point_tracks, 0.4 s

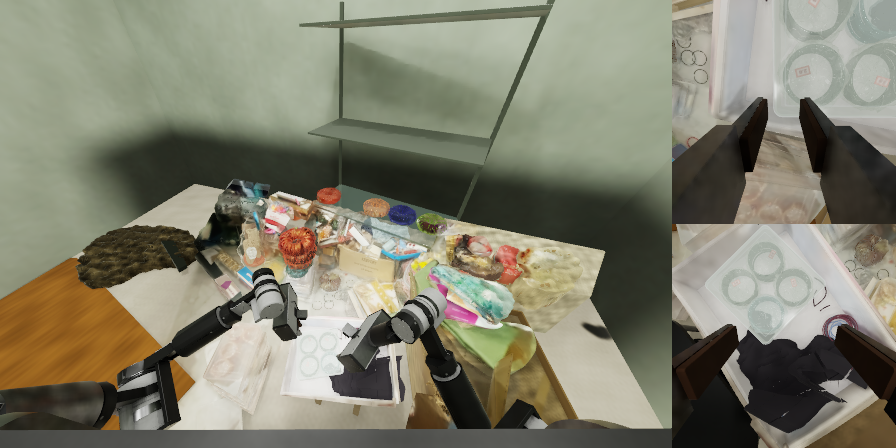R 35 351 659, -33 53 78, 62 -50 60, 70. L -126 355 773, 21 74 64, 12 63 -77, 22. Base. Camera 1172, 0 -77 -63
0: (366.1, 340.0, 0.565)
1: (338.6, 359.2, 0.632)
2: (357.0, 333.4, 0.686)
10: (286.6, 311.2, 0.696)
11: (298.8, 335.1, 0.757)
12: (298.8, 322.8, 0.789)
base: (0.000, 0.000, 0.000)

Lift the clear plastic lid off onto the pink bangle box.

0: (366.1, 340.1, 0.565)
1: (338.8, 359.1, 0.632)
2: (356.9, 333.6, 0.686)
10: (302.2, 311.4, 0.712)
11: (307.1, 335.6, 0.773)
12: (306.8, 323.6, 0.805)
